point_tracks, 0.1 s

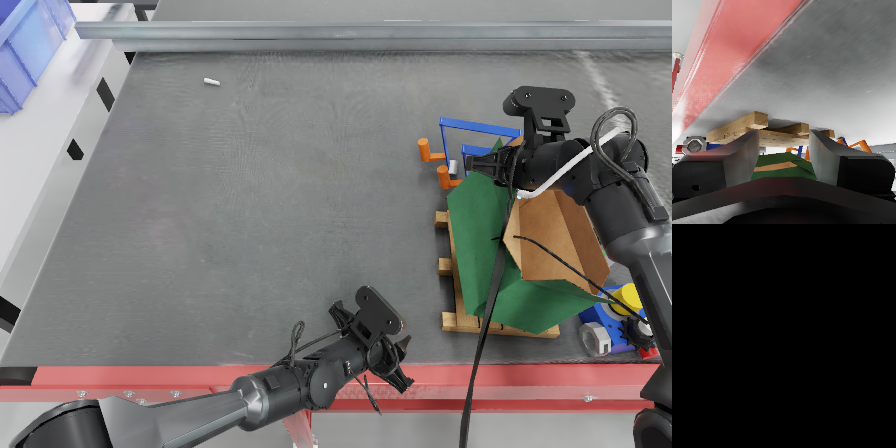R 255 -83 653, -4 -11 99, -100 -7 -5, 3. L 93 174 711, 60 -10 79, -65 -65 40, 45. Camera 746, -1 -57 -82
0: (547.7, 166.9, 0.533)
1: (513.1, 169.5, 0.653)
2: (498.2, 168.3, 0.652)
10: (350.8, 355.8, 0.616)
11: (379.0, 316.0, 0.724)
12: (406.9, 345.8, 0.698)

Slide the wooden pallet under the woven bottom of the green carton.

0: (601.6, 164.0, 0.514)
1: (555.5, 161.2, 0.632)
2: (542.1, 160.2, 0.631)
10: (367.3, 325.1, 0.625)
11: (401.3, 304.8, 0.731)
12: (421.1, 341.5, 0.698)
